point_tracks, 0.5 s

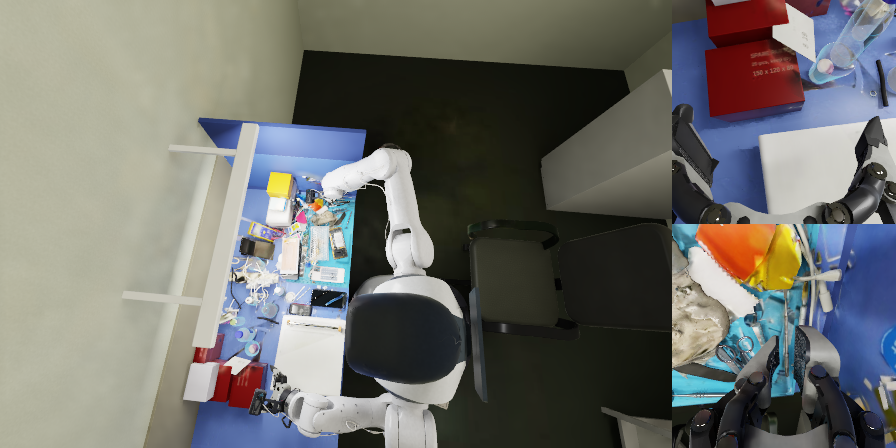R -30 -125 1392, -9 16 98, 3 -99 16, 12. L -262 594 1009, -78 1 63, 24 -92 30, 121. Camera 1329, -1 -30 -95
0: (332.0, 193.1, 1.274)
1: (330.0, 202.5, 1.389)
2: (330.2, 196.4, 1.394)
10: (286.7, 398.1, 0.934)
11: (270.8, 364.8, 1.030)
12: (258.8, 406.9, 0.988)

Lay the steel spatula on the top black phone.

0: (332.0, 193.8, 1.287)
1: (330.1, 203.5, 1.402)
2: (330.2, 197.5, 1.407)
